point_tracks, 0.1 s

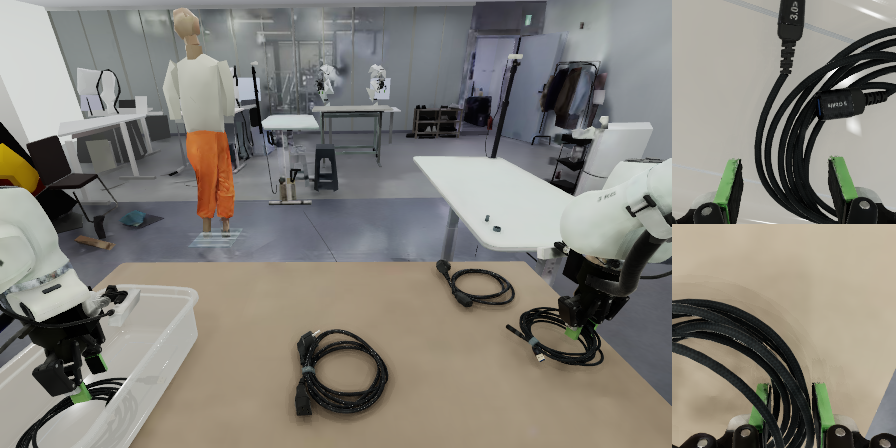R 489 216 630, 0 90 44, 98 -9 19, 26. L -424 274 543, 14 93 35, 25 31 -92, 55. Camera 507, 0 -90 -43
0: (602.2, 282.6, 0.578)
1: (570.5, 333.4, 0.626)
2: (589.6, 329.9, 0.634)
10: (59.9, 326.4, 0.501)
11: (80.3, 400.4, 0.509)
12: (100.2, 366.9, 0.577)

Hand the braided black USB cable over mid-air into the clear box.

0: (608.3, 266.5, 0.562)
1: (581.1, 319.1, 0.612)
2: (589.7, 317.6, 0.615)
10: (54.4, 317.3, 0.494)
11: (75.0, 392.7, 0.502)
12: (95.8, 359.8, 0.570)
